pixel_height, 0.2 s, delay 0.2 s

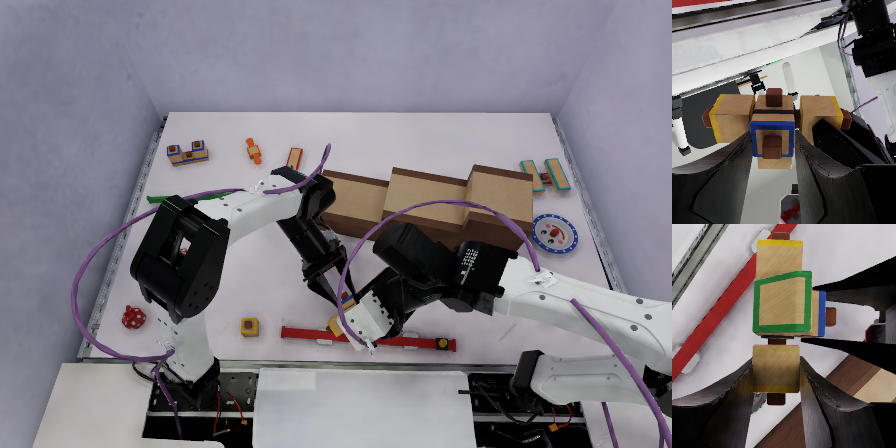R 52 692 242, -59 80 -3, -56 -39 73, 31. L 4 701 254, 55 60 -58, 83 -36 41, 31. Camera 836, -2 86 51, 100 2 0

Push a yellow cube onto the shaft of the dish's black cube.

R359314148492492512469 L356288155501495485469
